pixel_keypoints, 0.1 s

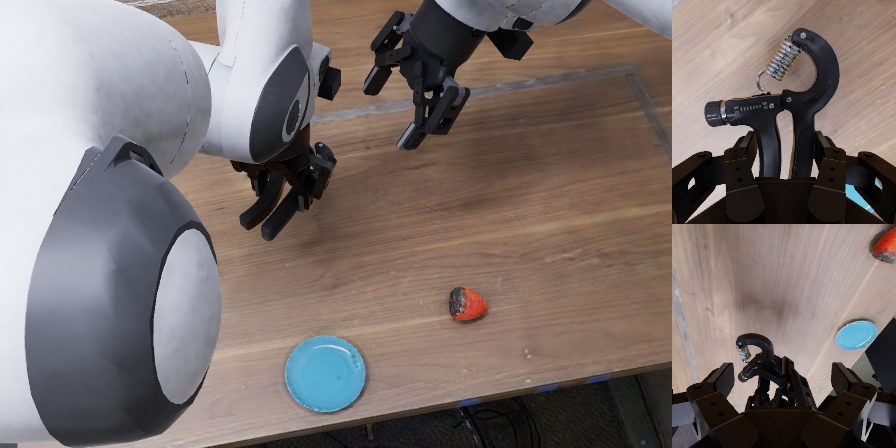R 61 -125 874, -45 65 62, 40 76 -51, 85. L -66 -40 931, 0 54 84, 92 33 -21, 48. Camera 893, 0 -54 -84

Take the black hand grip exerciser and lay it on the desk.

R574219555500296540538383542 L444353502460453506440441497
